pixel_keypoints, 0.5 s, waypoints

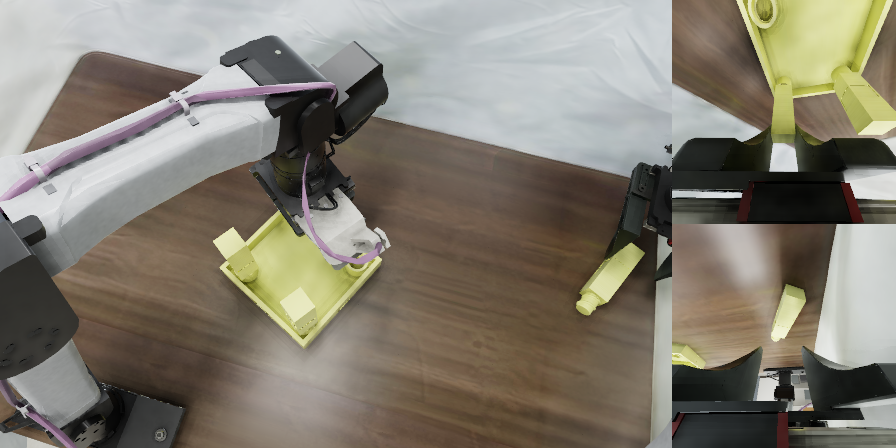R 390 44 624, -5 43 90, 90 41 -15, 62. L -59 -52 630, 1 34 94, -81 56 -19, 30. Camera 683, 0 -37 -93

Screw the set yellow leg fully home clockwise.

R861489500766530501832571499 L450376514429459510488434510
